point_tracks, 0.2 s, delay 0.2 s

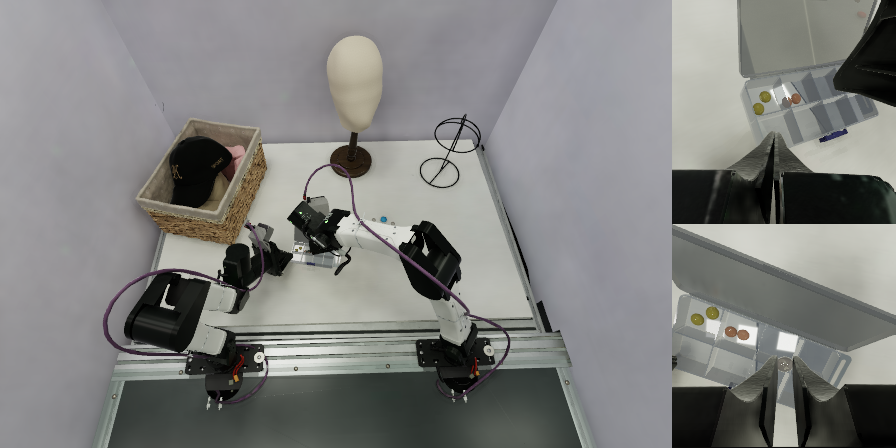R -46 69 1015, -11 3 99, 98 -18 12, 12. L -141 94 1007, 59 -46 66, 80 21 -57, 0. Camera 945, 0 -53 -85
0: (323.9, 248.3, 0.895)
1: (315.6, 247.6, 1.013)
2: (326.0, 245.6, 1.016)
10: (259.6, 277.7, 0.928)
11: (291.6, 256.0, 1.001)
12: (286.9, 254.2, 1.012)

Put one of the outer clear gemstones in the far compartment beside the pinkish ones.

0: (323.2, 248.0, 0.899)
1: (317.0, 246.2, 1.017)
2: (323.5, 245.0, 1.019)
10: (259.0, 280.3, 0.932)
11: (290.5, 259.7, 1.010)
12: (285.7, 258.2, 1.021)
